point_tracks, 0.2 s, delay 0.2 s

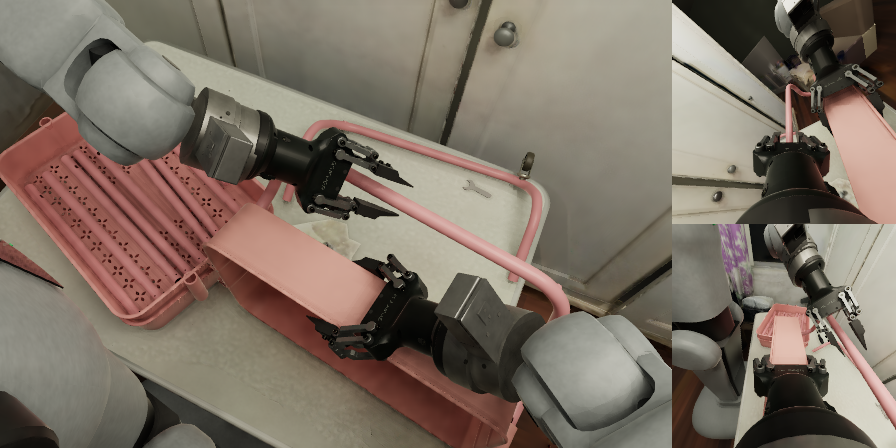R -7 77 602, -65 -14 75, 56 -75 34, 75. L 72 -29 603, 85 26 46, -41 87 26, 36. Camera 833, 0 -46 -89
0: (408.6, 320.0, 0.512)
1: (306.1, 324.9, 0.586)
2: (352.6, 259.0, 0.618)
10: (307.7, 165.8, 0.548)
11: (387.8, 219.8, 0.610)
12: (409.4, 176.7, 0.596)

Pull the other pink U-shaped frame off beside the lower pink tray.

0: (408.3, 320.2, 0.512)
1: (316.1, 310.4, 0.592)
2: (342.9, 272.5, 0.611)
10: (306.2, 168.5, 0.546)
11: (393.2, 208.2, 0.605)
12: (401.0, 193.0, 0.600)
